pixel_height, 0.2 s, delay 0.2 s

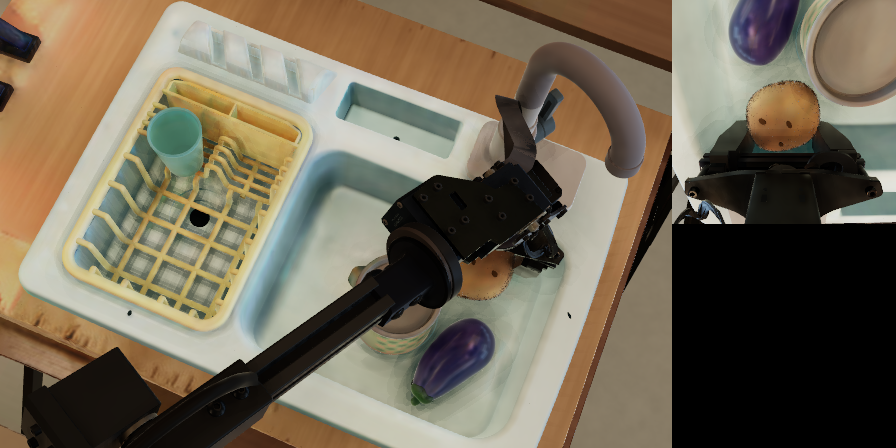R 114 673 218, 7 98 17, -91 0 41, 49. Camera 741, 0 95 32, 100 0 0

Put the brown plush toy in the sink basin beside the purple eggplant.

R481252049502498498482
